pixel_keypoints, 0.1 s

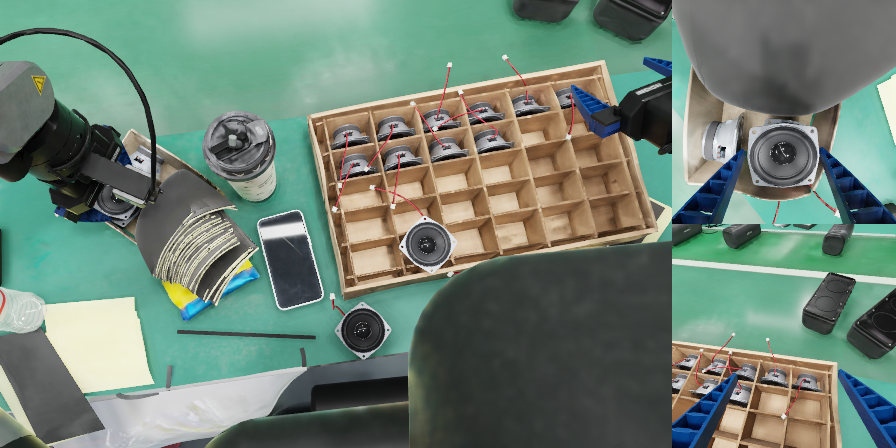R 352 -183 708, -30 -57 77, 93 -36 9, 101. L -325 -47 828, 14 30 94, -35 91 -24, 75. Camera 873, 0 -23 -97

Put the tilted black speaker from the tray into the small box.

L234403500266499499296409501
